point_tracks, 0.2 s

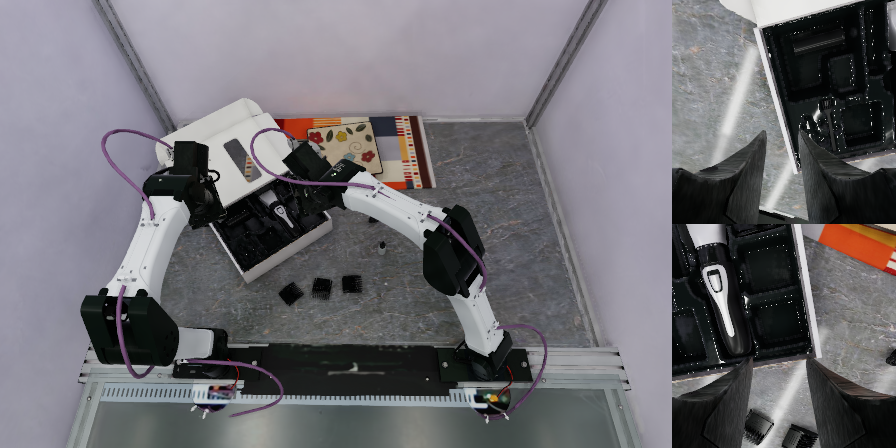R -59 -45 966, -27 -4 96, 92 -32 25, 44. L -292 -12 917, -16 4 99, 93 -34 16, 25. Camera 944, -3 -49 -87
0: (323.6, 205.4, 0.851)
1: (299.9, 209.9, 0.958)
2: (323.8, 201.9, 0.974)
10: (202.6, 215.6, 0.799)
11: (221.2, 215.8, 0.921)
12: (202.3, 222.2, 0.913)

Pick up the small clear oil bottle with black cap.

0: (342.6, 206.4, 0.837)
1: (319.7, 214.4, 0.948)
2: (344.6, 210.1, 0.961)
